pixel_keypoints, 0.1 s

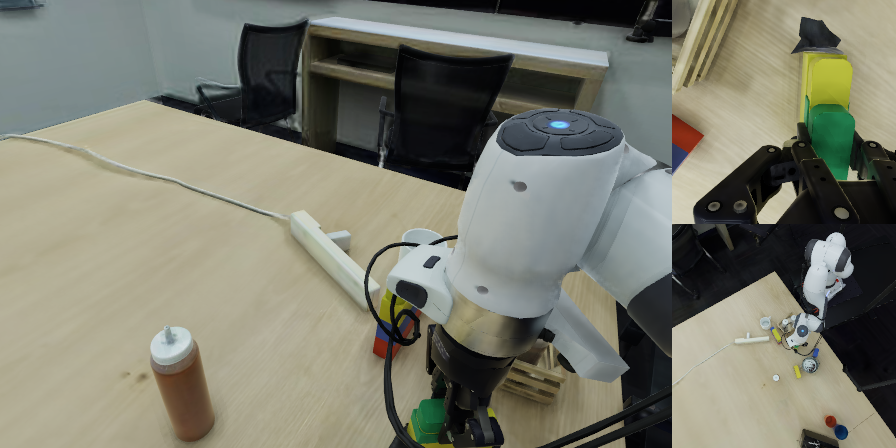R 123 223 441, -5 82 57, 11 57 -81, 31. Camera 485, 5 -82 -57

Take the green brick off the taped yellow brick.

R634687491604775465610802521
